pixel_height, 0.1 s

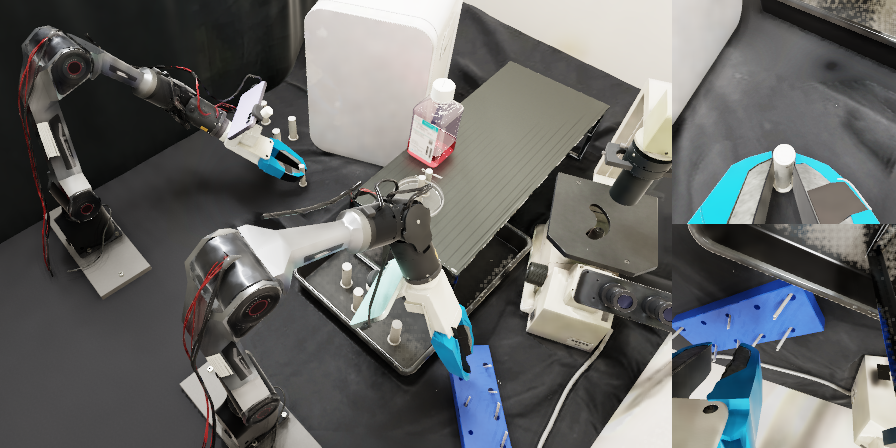R 208 802 343, 42 86 -30, 45 9 89, 23. L -81 862 827, 79 61 -9, -12 0 -99, 12. Camera 904, 0 79 62, 100 0 0

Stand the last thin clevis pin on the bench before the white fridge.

R465372092490496505501 L301173041500500500488
